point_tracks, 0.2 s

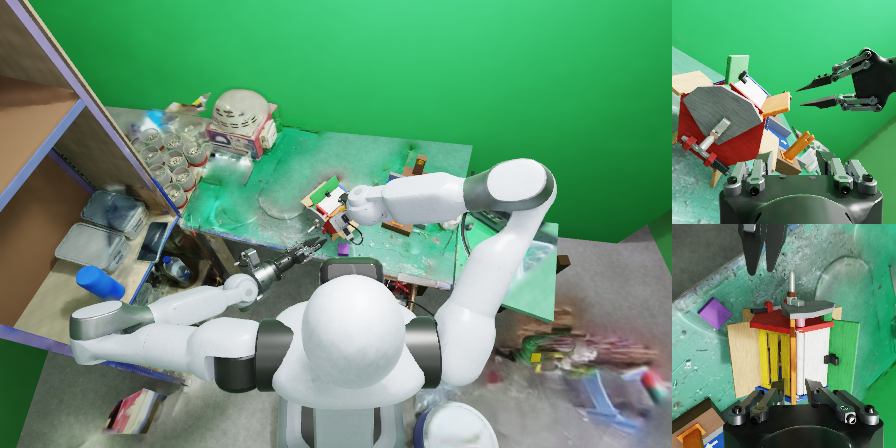R 30 -57 1210, -17 -5 98, -62 -77 -14, 23. L -49 51 1197, 77 -48 42, 53 9 -85, 49. Camera 1247, 1 -48 -88
0: (352.9, 206.7, 1.092)
1: (349.3, 211.7, 1.213)
2: (341.0, 201.2, 1.207)
10: (289.8, 259.3, 1.146)
11: (326.1, 241.4, 1.168)
12: (315.5, 238.6, 1.226)

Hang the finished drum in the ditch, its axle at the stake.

0: (352.7, 206.8, 1.099)
1: (348.7, 211.4, 1.220)
2: (340.5, 200.9, 1.213)
10: (289.7, 259.3, 1.146)
11: (326.0, 241.3, 1.168)
12: (315.2, 238.5, 1.227)
